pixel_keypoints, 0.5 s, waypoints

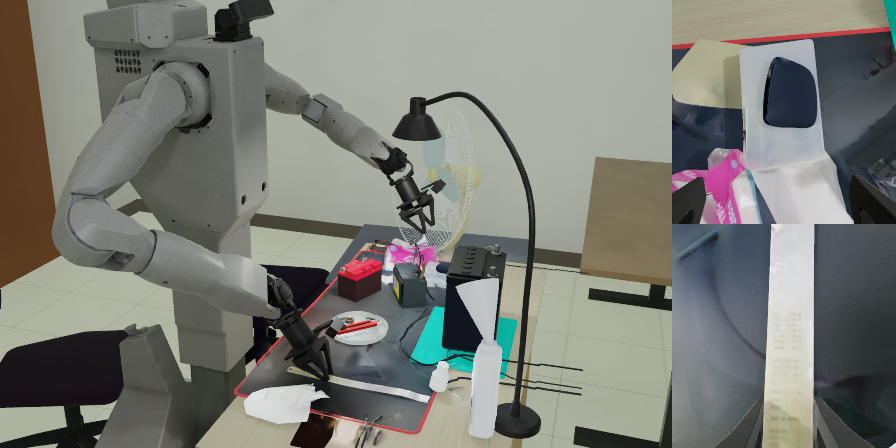R -22 334 1661, 56 82 14, -34 38 -86, 26. L 259 6 2115, 48 88 5, -45 30 -84, 75. Camera 896, 0 -94 -34

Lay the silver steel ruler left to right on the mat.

R442621497476678496470692499 L570449500583513498596497502
